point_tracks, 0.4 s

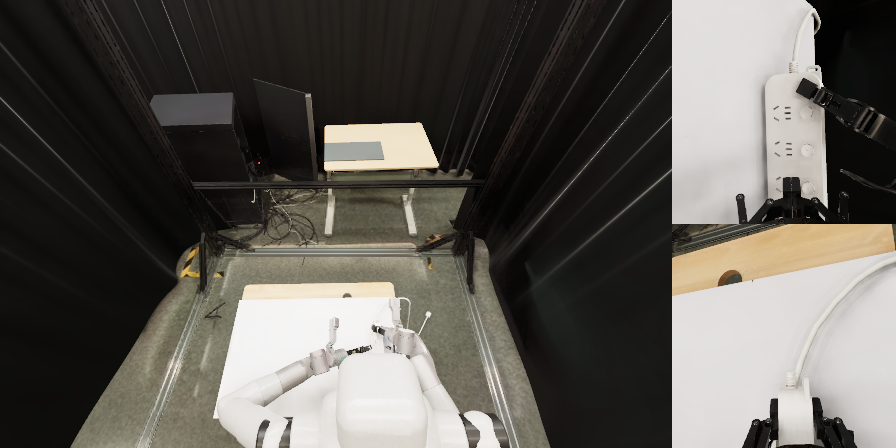R 190 470 1275, -26 14 96, 95 19 23, 31. L 131 540 1210, 75 9 65, 59 -53 -60, 0. Camera 1352, -2 -66 -75
0: (389.4, 333.6, 1.161)
1: (372.7, 326.8, 1.270)
2: (382.9, 327.9, 1.281)
10: (346.1, 354.9, 1.131)
11: (367.9, 348.4, 1.204)
12: (364.8, 349.6, 1.216)

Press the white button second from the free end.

0: (376.4, 333.3, 1.156)
1: (369.5, 327.1, 1.274)
2: (373.9, 327.0, 1.275)
10: (341.0, 358.0, 1.139)
11: (363.4, 351.0, 1.209)
12: (360.6, 352.2, 1.222)
